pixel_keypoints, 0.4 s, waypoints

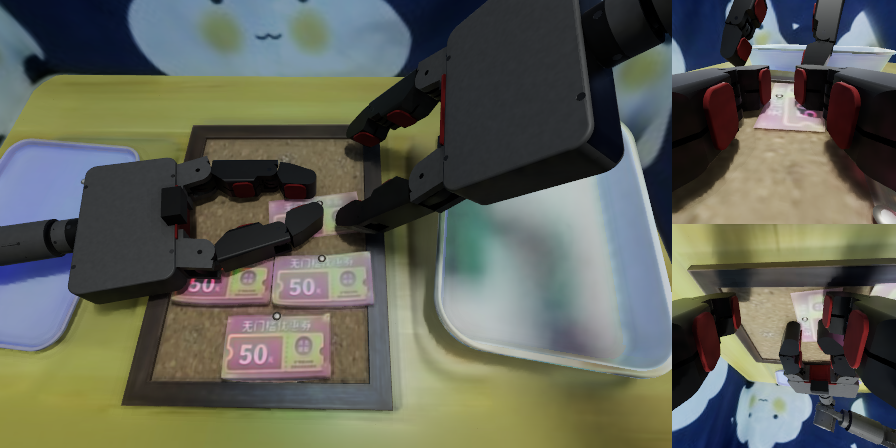R 31 -69 470, -52 20 83, -12 94 -31, 106. L -32 -33 465, 98 -15 14, 20 89 -41, 39. Camera 432, -2 -44 -90

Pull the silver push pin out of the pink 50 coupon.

L396478513486483516480435509
